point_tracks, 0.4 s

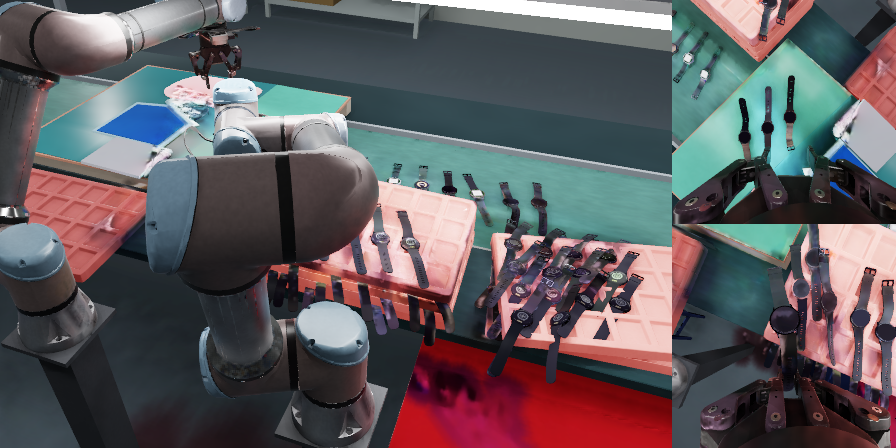R -178 15 1205, -1 80 60, 100 -3 5, 19. L -326 -393 1634, 0 79 61, -93 23 -30, 60. Camera 940, 0 -79 -61
0: (244.5, 182.2, 1.132)
1: (240.3, 231.4, 1.204)
2: (259.2, 230.8, 1.206)
10: (214.0, 41.3, 1.561)
11: (205.3, 85.7, 1.622)
12: (233.4, 81.2, 1.646)

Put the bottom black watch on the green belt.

0: (244.4, 177.1, 1.125)
1: (244.6, 226.8, 1.197)
2: (254.5, 226.5, 1.198)
10: (214.0, 41.2, 1.561)
11: (205.3, 85.7, 1.622)
12: (233.4, 81.2, 1.646)
